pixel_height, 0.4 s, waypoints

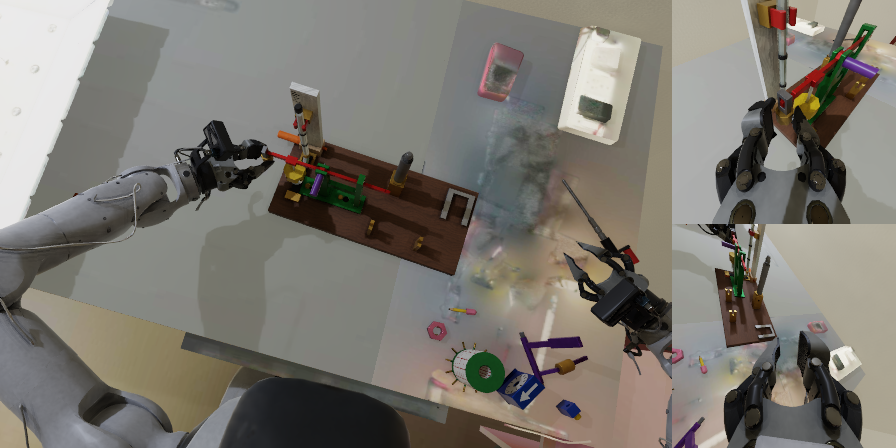R 405 761 119, -64 22 74, 61 -45 65, 24. L -146 883 333, 88 24 42, 43 -1 -90, 23. Camera 1031, 0 98 21, 100 0 0

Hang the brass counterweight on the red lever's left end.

R574251270500500500501 L270158147498500499477
